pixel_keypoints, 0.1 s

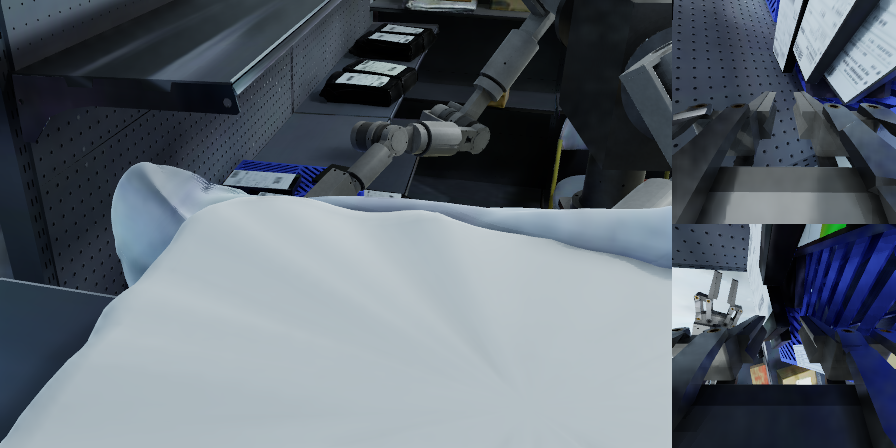R -107 71 1205, -63 66 -40, 28 68 68, 39. L -278 65 1091, -51 1 86, 22 97 12, 20. Base. Camera 712, 0 -88 -47

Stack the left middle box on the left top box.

R475499495422552494436587498 L344568500323583500317542500 B500500500
